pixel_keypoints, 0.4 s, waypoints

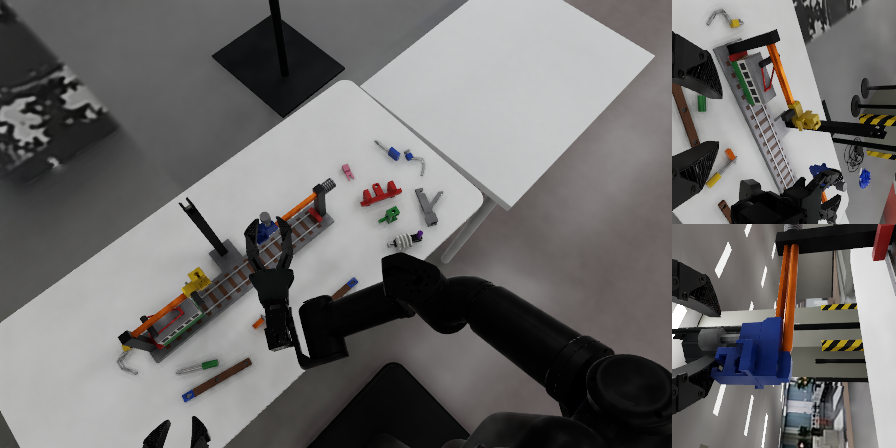R -152 -5 917, -14 -93 33, -99 11 -9, 37. L -265 343 706, -11 -54 84, 99 -12 5, 38. Camera 1053, 0 -39 -92

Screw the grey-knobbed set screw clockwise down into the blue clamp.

R461560510446483505420504495 L329888500364795500327803500
